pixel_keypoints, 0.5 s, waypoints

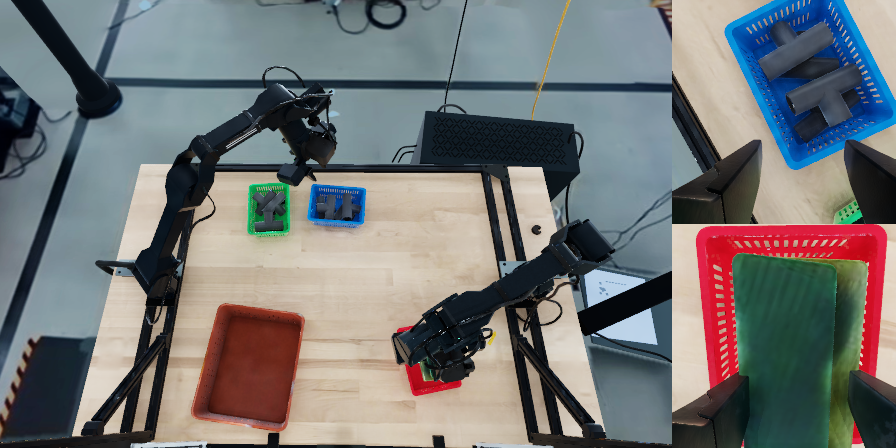R 212 282 892, 1 54 84, -99 14 -8, 46. L -48 -136 1032, 34 54 77, -51 79 -33, 42. Camera 1031, 0 -43 -90

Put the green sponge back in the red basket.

R599673565601693558578699559 L463373500474436499489406501
